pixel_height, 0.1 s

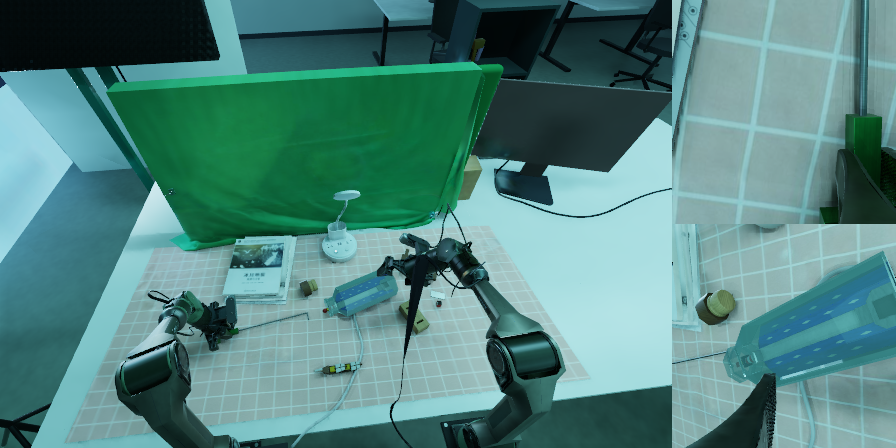R 163 750 450, -50 84 21, 86 51 0, 99. L -354 894 340, 23 97 6, 27 -1 -96, 14. Camera 916, -1 75 66, 100 2 0

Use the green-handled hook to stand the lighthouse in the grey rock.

R395276165500500500501 L230335031501493501486
